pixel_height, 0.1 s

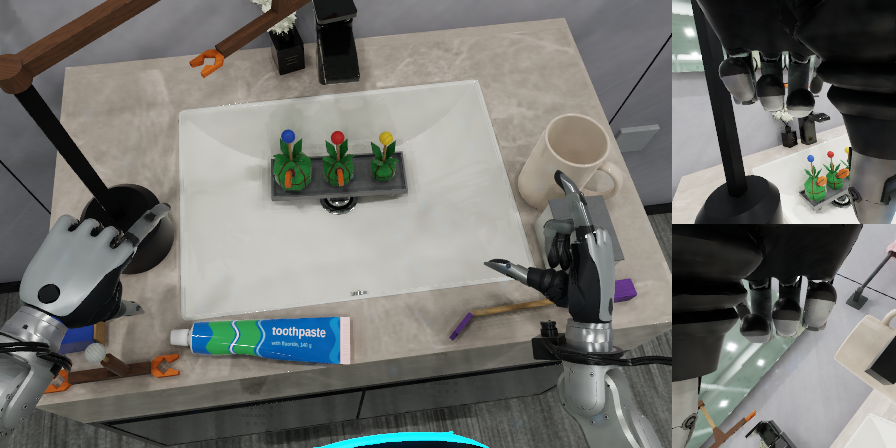R 190 515 256, -70 9 71, -51 64 -58, 82, tips -23 -42 145, -20 -150 140, 6 -80 107, 19 -83 99, 33 -86 91. L -191 521 219, 24 83 50, 30 -55 78, 83, tips -16 38 144, -18 147 139, 7 78 106, 19 80 98, 33 85 91. Camera 669, 0 90 44, 100 0 0

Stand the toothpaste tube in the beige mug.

R515225150495499496500 L137262152494498501483t502506502i502495503
